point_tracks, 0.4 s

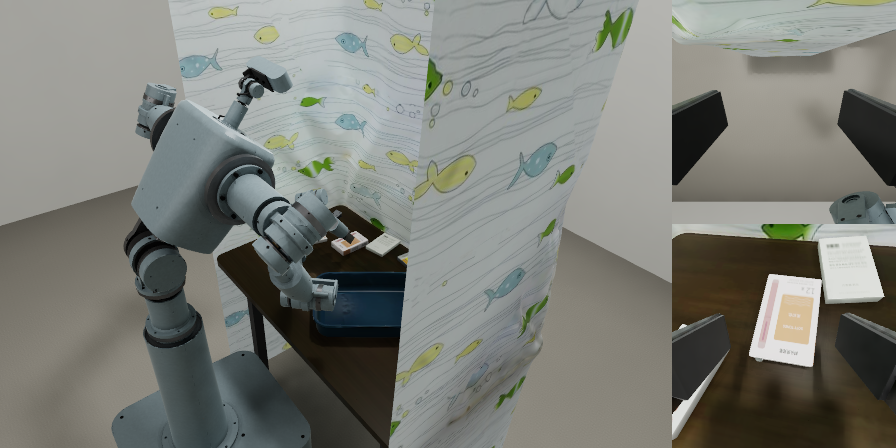R 18 35 1810, 42 35 84, 73 42 -54, 88. L -321 -320 1808, 2 84 54, -80 33 -49, 88. Camera 1130, 0 -83 -56
0: (326.7, 221.9, 1.709)
1: (330.3, 227.2, 1.839)
2: (352.0, 240.1, 1.781)
10: (243.7, 103.9, 1.743)
11: (234.2, 139.6, 1.781)
12: (260.6, 132.4, 1.834)

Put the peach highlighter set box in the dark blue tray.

0: (328.7, 224.5, 1.722)
1: (332.0, 229.8, 1.851)
2: (353.6, 242.7, 1.793)
10: (243.7, 103.9, 1.742)
11: (234.2, 139.6, 1.781)
12: (260.5, 132.3, 1.834)
